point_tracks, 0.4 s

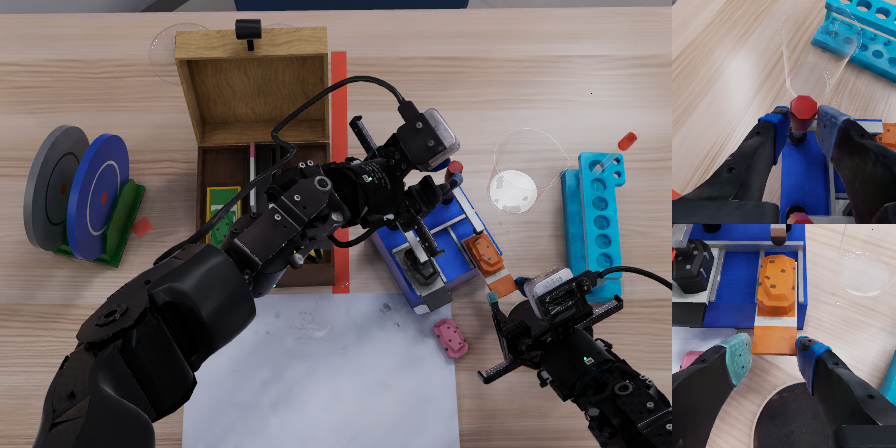R 183 72 881, -41 -53 74, 88 -44 17, 28. L 121 -55 861, 75 -19 63, 48 82 -31, 16. Camera 901, 0 -36 -93
0: (576.3, 363.3, 0.792)
1: (487.3, 300.7, 0.876)
2: (524.7, 280.4, 0.885)
10: (368.2, 190.8, 0.786)
11: (459.7, 185.4, 0.856)
12: (442.0, 158.1, 0.867)

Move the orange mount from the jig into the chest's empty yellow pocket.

0: (605.3, 397.4, 0.763)
1: (522.5, 322.5, 0.850)
2: (538.9, 313.7, 0.854)
10: (367.7, 197.4, 0.800)
11: (456.3, 189.3, 0.871)
12: (441.6, 166.8, 0.881)
